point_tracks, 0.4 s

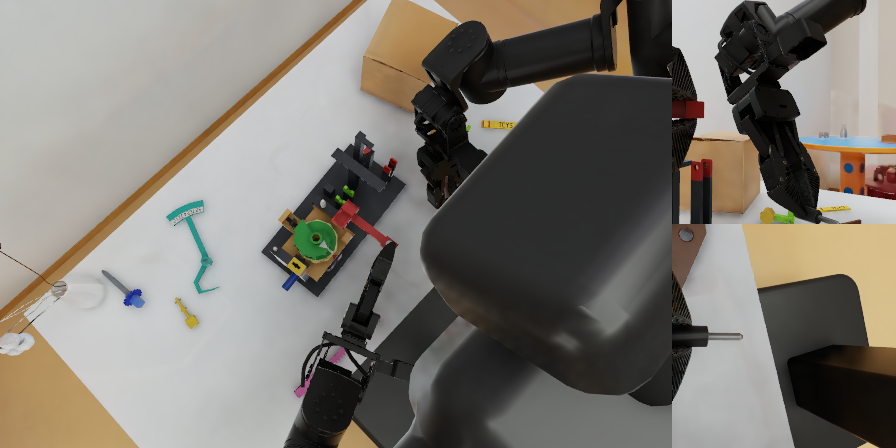R 235 -43 983, 25 59 76, -85 51 -11, 15. L 95 41 843, 39 -90 18, 0 20 98, 12. Camera 1049, 0 -20 -98
0: (443.7, 163.9, 0.891)
1: (455.3, 199.3, 0.985)
2: (441.3, 207.8, 0.981)
10: (363.8, 309.9, 0.821)
11: (388.1, 248.5, 0.859)
12: (390.1, 245.7, 0.827)

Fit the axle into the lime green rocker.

0: (450.8, 126.7, 0.884)
1: (445.1, 173.9, 0.974)
2: (435.4, 173.9, 0.974)
10: (391.3, 251.6, 0.858)
11: (414.3, 194.3, 0.888)
12: (416.0, 191.5, 0.869)
